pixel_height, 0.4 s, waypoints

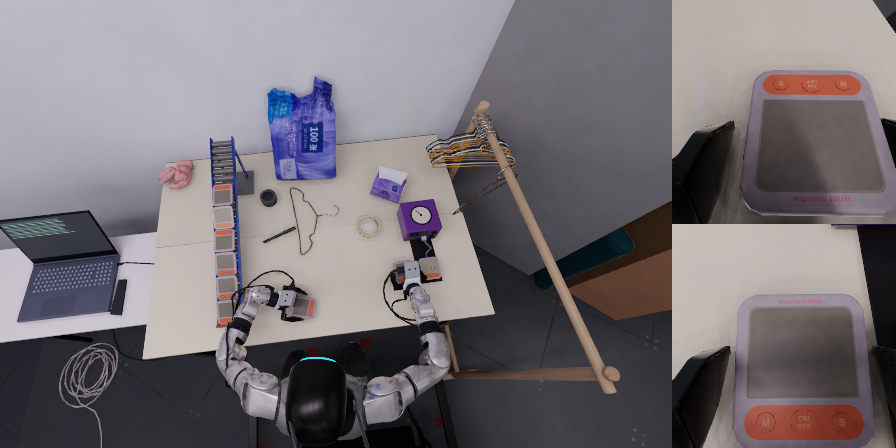R 227 1123 335, -10 65 75, 99 0 13, 82. L -134 1123 211, 81 58 -11, -13 -1 -99, 82. Camera 1145, -1 91 42, 100 2 0

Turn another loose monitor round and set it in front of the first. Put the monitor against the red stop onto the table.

R405269059500500500501 L297304068501492500501
